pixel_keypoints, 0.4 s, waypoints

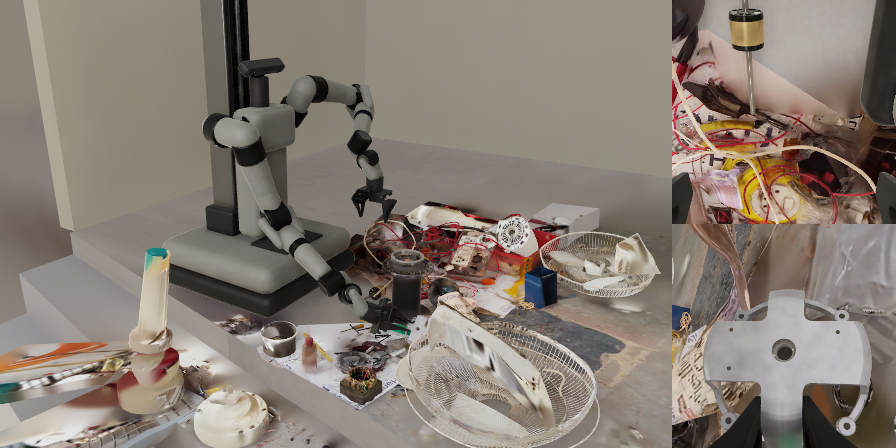R 202 290 1739, 92 35 16, -31 92 -26, 19. L 123 -25 2006, -2 94 35, -84 -20 51, 89. Camera 938, 0 -94 -34

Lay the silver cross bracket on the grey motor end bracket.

R542608490573641500571649500 L538436500524484499551494501
